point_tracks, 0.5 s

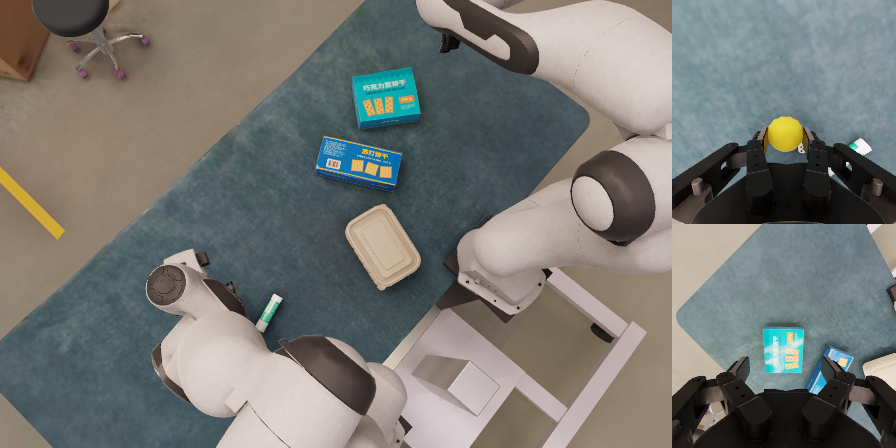R 214 -401 1035, 0 23 97, 17 96 -22, 85. L -281 177 1148, 0 23 97, 93 -37 9, 40. Camera 1233, 0 -23 -97
0: (452.9, -9.8, 0.918)
1: (434.3, 7.7, 1.047)
2: (445.1, 52.3, 1.023)
10: (199.3, 296.6, 1.031)
11: (225.7, 296.5, 1.151)
12: (200.8, 306.5, 1.145)

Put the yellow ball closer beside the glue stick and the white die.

10: (198.0, 296.8, 1.031)
11: (216.2, 299.9, 1.148)
12: (207.9, 303.3, 1.147)
